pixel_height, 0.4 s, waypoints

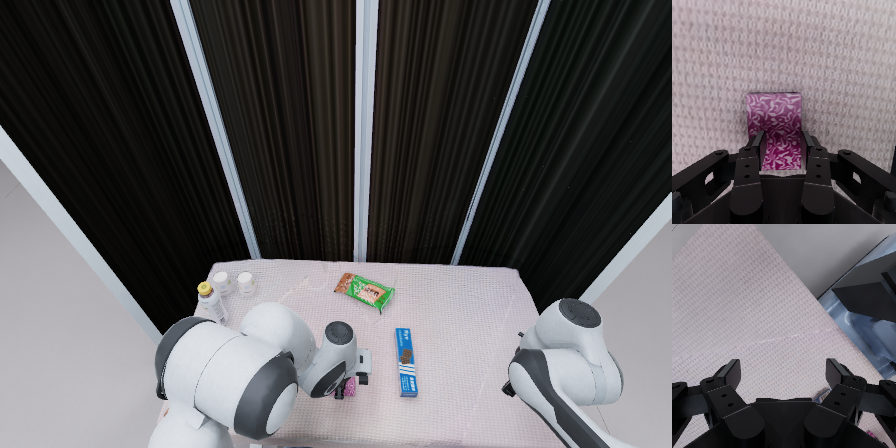R 434 915 348, -1 100 2, -69 1 -72, 81. L -5 1119 404, 0 100 -2, -4 -2 -100, 34. Camera 1151, -1 72 70, 100 2 0

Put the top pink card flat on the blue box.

R530385242498489499500 L342384022502499499499
